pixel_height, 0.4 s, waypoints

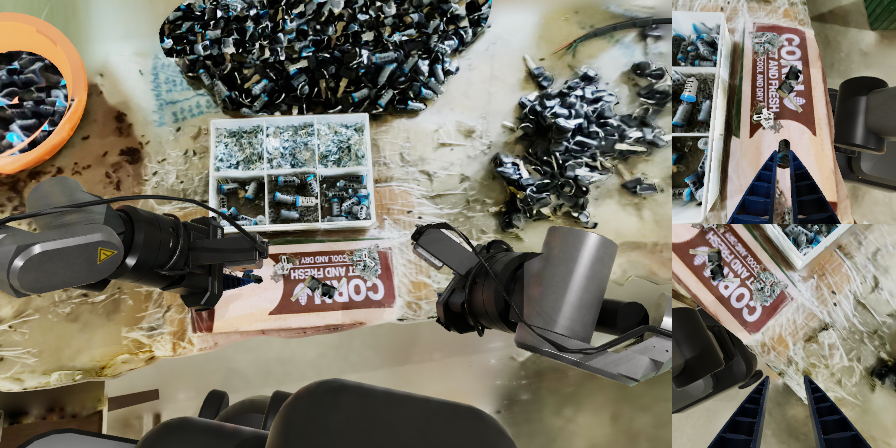R 160 846 95, -22 96 16, 59 0 81, 34. L -132 877 113, 56 83 -5, 5 -10 -99, 11. Camera 942, 0 98 21, 100 0 0

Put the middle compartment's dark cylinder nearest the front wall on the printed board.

R452286096500500500501 L242285054502498493489
